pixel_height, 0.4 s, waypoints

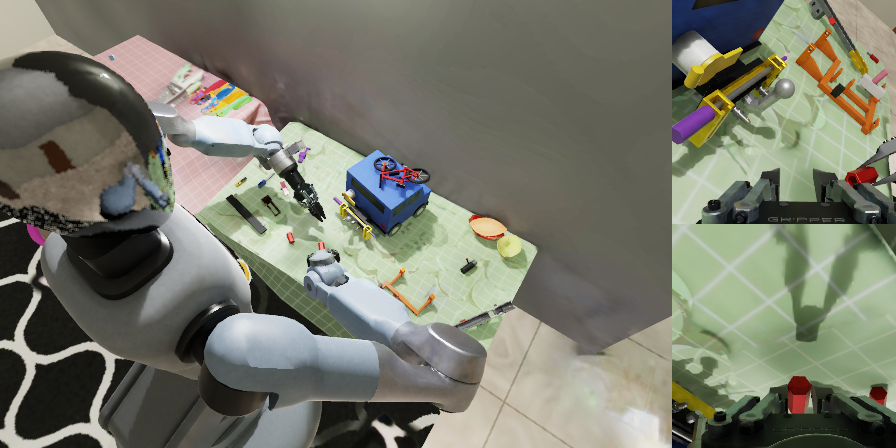R -39 1062 591, -6 73 68, -98 7 -17, 19. L -42 1050 708, 58 53 -62, -33 -55 -77, 27. Camera 1122, 0 84 55, 100 0 0

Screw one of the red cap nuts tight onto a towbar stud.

R330244064501551498481 L322217067500501500499
